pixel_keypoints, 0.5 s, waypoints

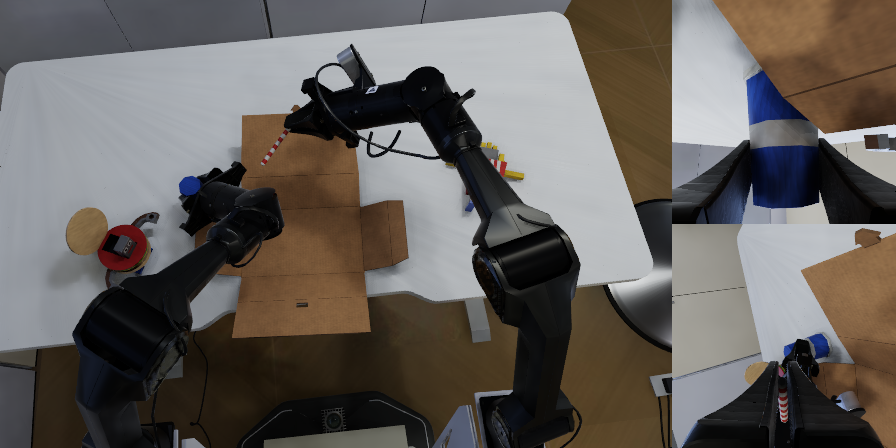R -65 -160 780, -86 5 51, 48 45 76, 6. L -247 -56 874, -65 -20 74, -56 78 -29, 40. Camera 854, -1 -36 -93

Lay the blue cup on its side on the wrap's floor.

R526329500455343503462354497 L382448426351436449357420432
